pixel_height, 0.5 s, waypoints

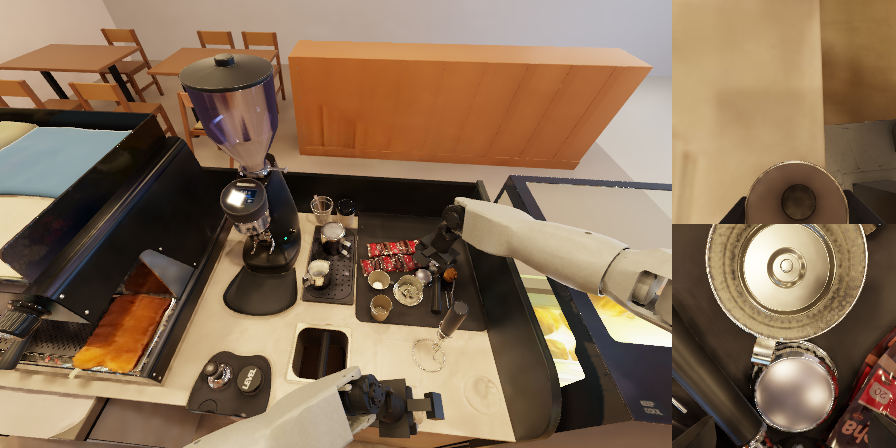R 284 729 471, -18 97 -14, -61 -1 79, 65. L 168 752 91, 61 79 -6, -8 -1 -100, 39. Base. Camera 822, 0 75 67, 100 0 0

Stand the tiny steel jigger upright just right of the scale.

R428266093500500500501 L411415064500500500527 B500500500
